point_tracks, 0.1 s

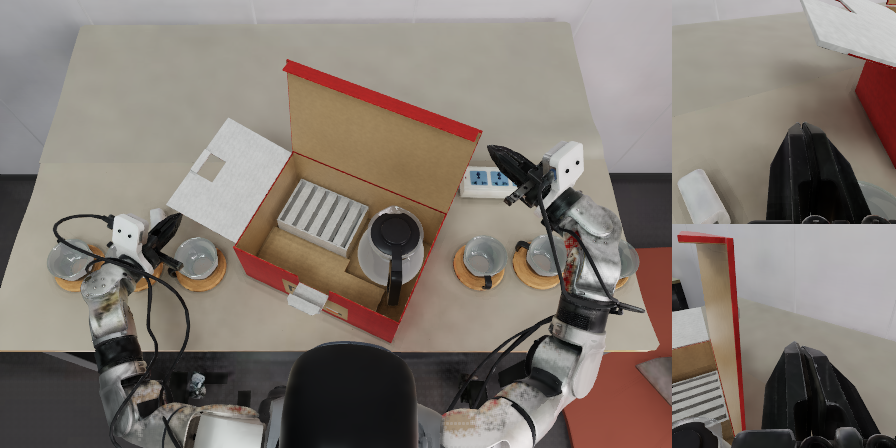R 228 -103 707, -63 -68 37, 77 -57 28, 0. L -276 -10 852, 46 -68 58, 89 40 -24, 0. Camera 876, -1 -43 -90
0: (561.5, 207.8, 0.663)
1: (489.8, 156.0, 0.704)
2: (499.2, 148.6, 0.710)
10: (128.8, 268.7, 0.783)
11: (182.0, 220.7, 0.850)
12: (172.7, 216.2, 0.855)

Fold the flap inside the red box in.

0: (561.6, 207.7, 0.663)
1: (489.8, 156.1, 0.704)
2: (499.2, 148.7, 0.710)
10: (134.0, 263.4, 0.785)
11: (190.5, 216.0, 0.841)
12: (181.7, 210.4, 0.846)
